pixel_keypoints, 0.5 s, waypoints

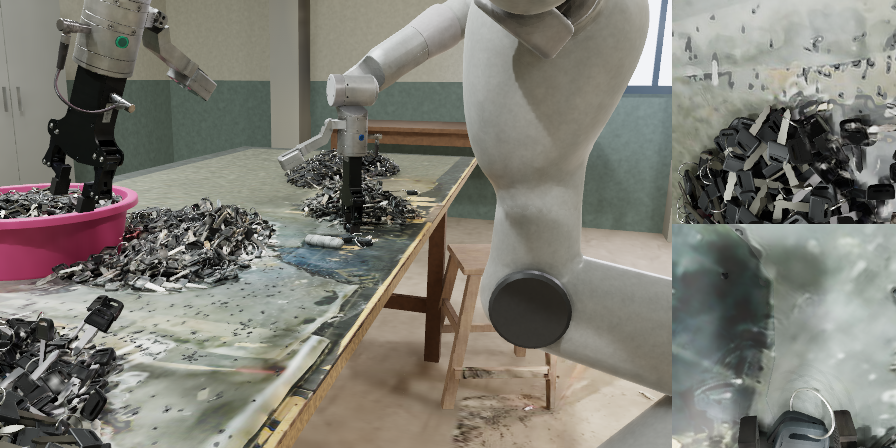R 30 -1 1226, -1 97 23, -28 -22 93, 36. L -278 -37 664, -36 87 34, 79 47 -38, 36. Camera 294, 1 -97 -23

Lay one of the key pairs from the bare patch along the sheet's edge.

R516412500519506508512500493 L266289500258467499223430501
